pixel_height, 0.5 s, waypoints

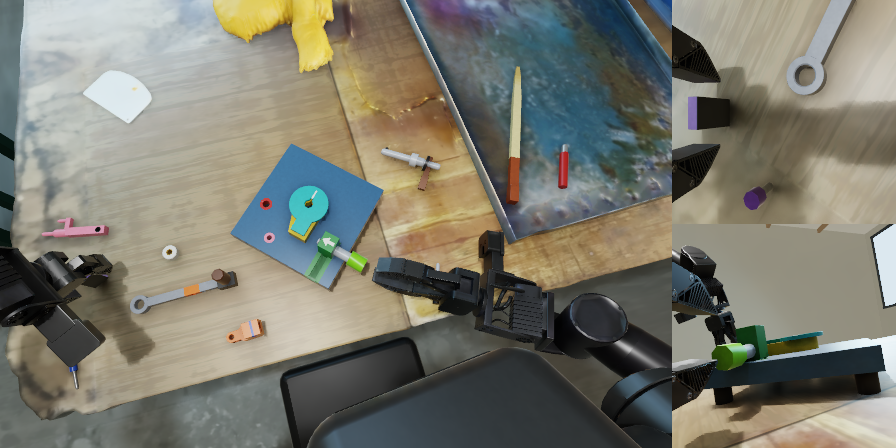R 77 624 123, -97 -1 26, -5 99 -16, 41. L -450 667 114, -19 96 20, -73 -1 -68, 57. Camera 709, 0 95 32, 100 0 0

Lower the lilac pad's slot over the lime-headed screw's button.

R381271085500500500501 L089280042500500500448
